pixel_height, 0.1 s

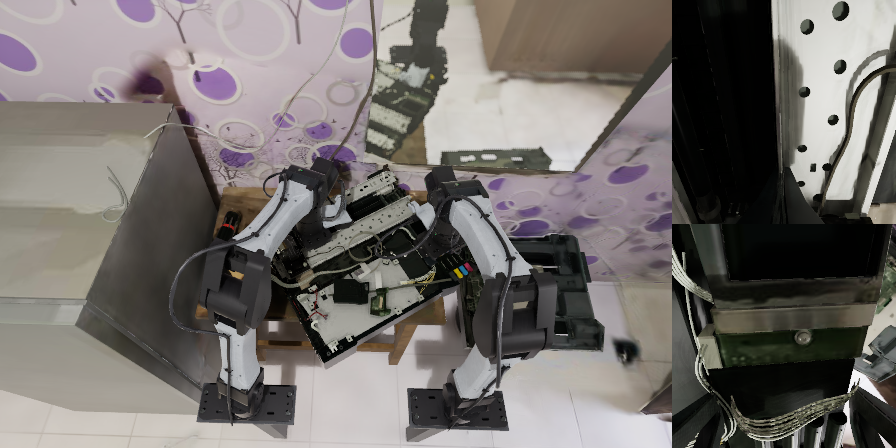R 240 833 446, 12 99 6, 87 -13 47, 74. L -66 844 479, -2 100 4, 48 5 -87, 2. Camera 965, -1 84 53, 100 1 0

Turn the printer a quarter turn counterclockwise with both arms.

R438243114492470499460 L310261101493471502498
